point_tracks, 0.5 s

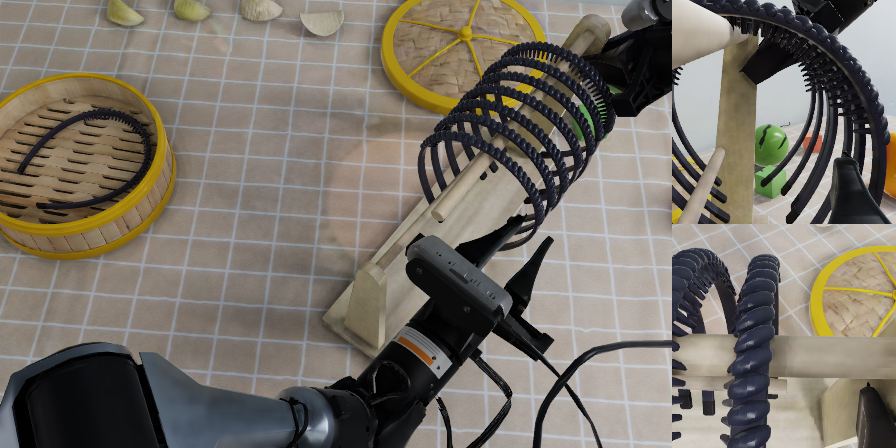R 250 -159 741, -61 -11 78, 61 -69 38, 11. L 168 13 672, 67 -68 28, 74 61 -29, 24. Camera 753, 0 -50 -86
0: (715.5, 52.9, 0.647)
1: (584.4, 70.8, 0.735)
2: (599.9, 51.2, 0.747)
10: (440.1, 337.3, 0.638)
11: (546.7, 254.6, 0.665)
12: (506.5, 224.0, 0.678)

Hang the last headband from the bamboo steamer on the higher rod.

0: (715.6, 53.2, 0.647)
1: (585.7, 69.4, 0.736)
2: (598.8, 52.9, 0.746)
10: (367.7, 355.8, 0.586)
11: (486.6, 296.0, 0.639)
12: (451.1, 257.3, 0.650)
